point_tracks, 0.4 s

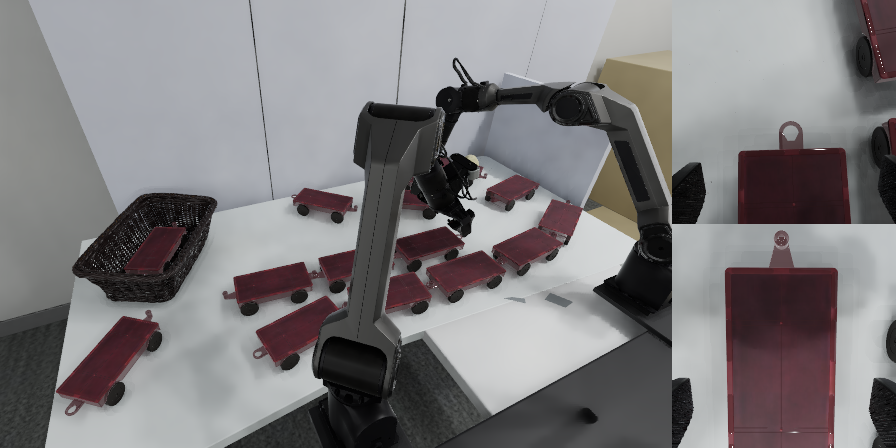R 211 -114 973, -26 76 59, 17 -56 81, 94. L 264 -11 832, 50 57 66, 37 54 -75, 93. Camera 569, 0 -81 -58
0: (434.2, 140.6, 0.903)
1: (415.3, 191.6, 0.928)
2: (415.2, 171.6, 1.019)
10: (435.4, 185.6, 0.753)
11: (468.1, 233.2, 0.789)
12: (437.7, 206.5, 0.874)

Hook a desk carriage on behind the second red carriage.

0: (432.7, 150.4, 0.918)
1: (414.1, 200.3, 0.942)
2: (414.1, 179.7, 1.035)
10: (434.0, 197.8, 0.770)
11: (466.3, 243.9, 0.806)
12: (436.3, 216.4, 0.892)
